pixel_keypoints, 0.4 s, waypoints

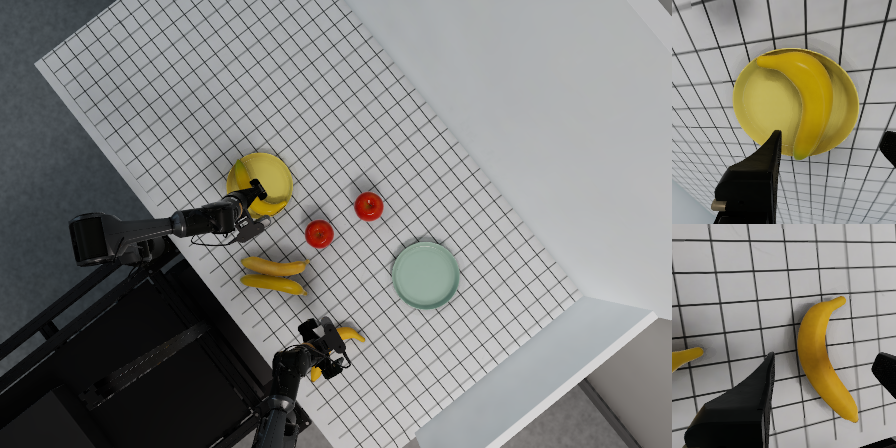R -19 309 1285, 36 -4 93, 51 85 -16, 98. L -244 -66 1286, 4 -21 98, -85 51 14, 99. Camera 1368, 0 -4 -100

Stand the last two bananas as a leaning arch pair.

R475682495484637498503705492 L397474500389481501428444500
